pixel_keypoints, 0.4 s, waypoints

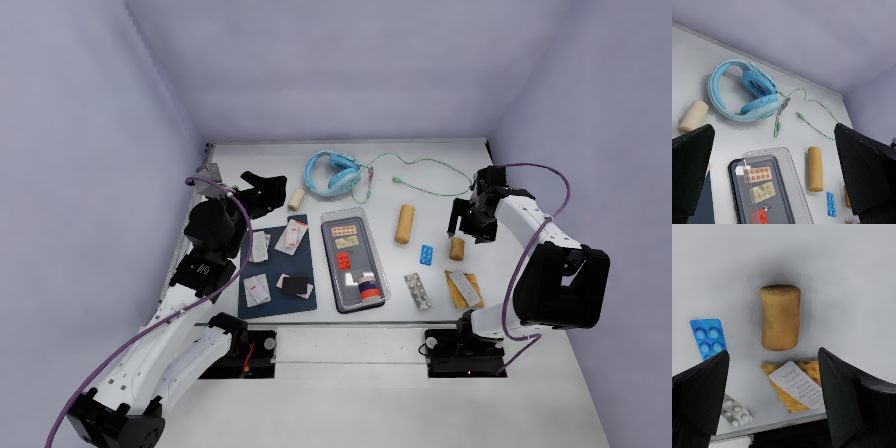R 382 36 857, 10 22 97, 96 23 -15, 73. L -163 -92 665, 17 -85 51, 77 -21 -60, 96. Camera 846, 0 -51 -86

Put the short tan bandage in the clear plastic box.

R643504516614509514642519516 L414507500
